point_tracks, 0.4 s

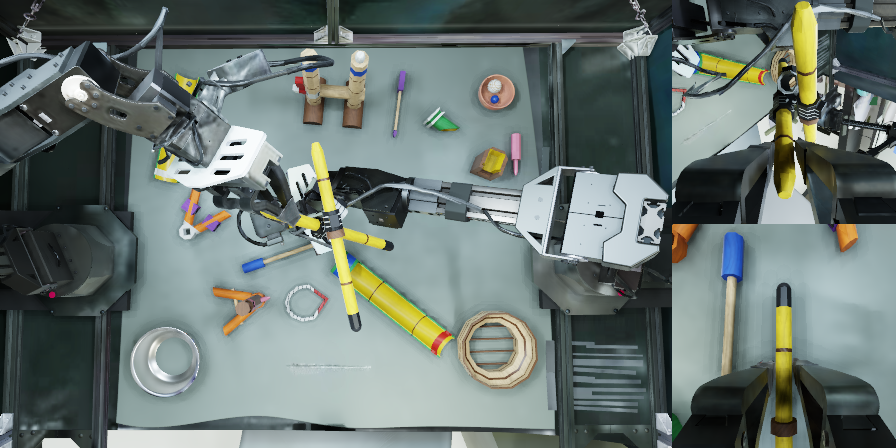R -74 -3 831, -42 23 88, -34 -94 8, 13. L -55 -8 483, 63 45 63, 68 8 -73, 12. Camera 854, 0 -7 -100
0: (321.4, 205.1, 0.725)
1: (299.0, 230.3, 0.829)
2: (293.1, 214.0, 0.832)
10: (192.2, 156.1, 0.407)
11: (294.1, 217.1, 0.471)
12: (276.3, 215.3, 0.495)

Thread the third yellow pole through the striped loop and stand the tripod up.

0: (345.0, 182.2, 0.694)
1: (323.8, 210.4, 0.801)
2: (320.0, 200.1, 0.804)
10: (192.2, 156.1, 0.407)
11: (290.6, 216.7, 0.475)
12: (279.6, 215.6, 0.490)
